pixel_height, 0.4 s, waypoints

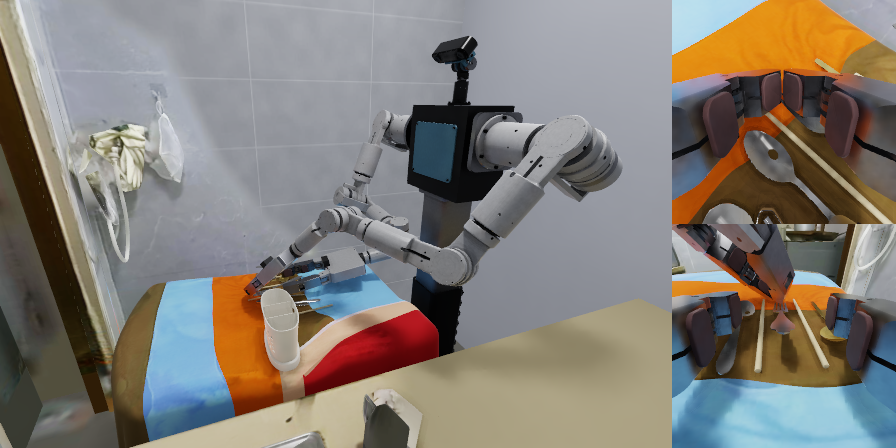R -181 593 1039, -96 18 -22, -22 3 98, 101. L -296 613 1002, -63 70 34, 47 -1 88, 15. Camera 631, 0 34 94, 100 0 0

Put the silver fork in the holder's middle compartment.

R285282031500500501440 L251291018500500500499
